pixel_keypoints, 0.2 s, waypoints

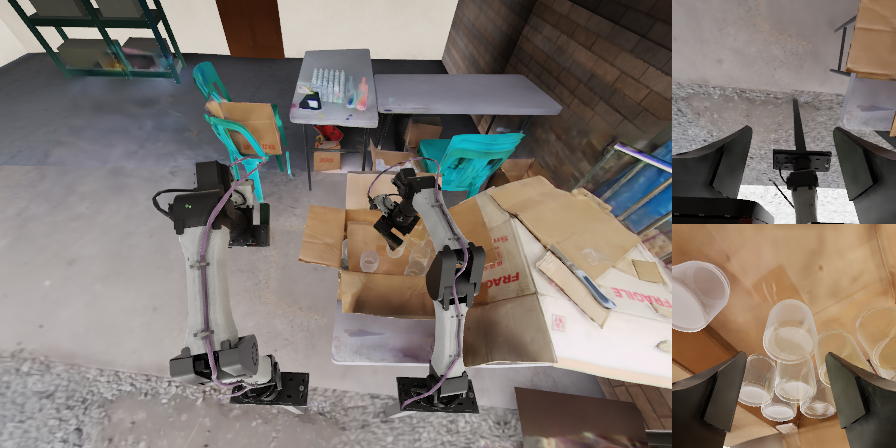R 208 49 892, -22 50 84, 60 -61 52, 82. L -223 47 670, 0 14 99, 100 -1 0, 87. Camera 958, 0 -62 -79

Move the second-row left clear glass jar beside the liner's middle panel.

R582490502558539487563501504 L393521500
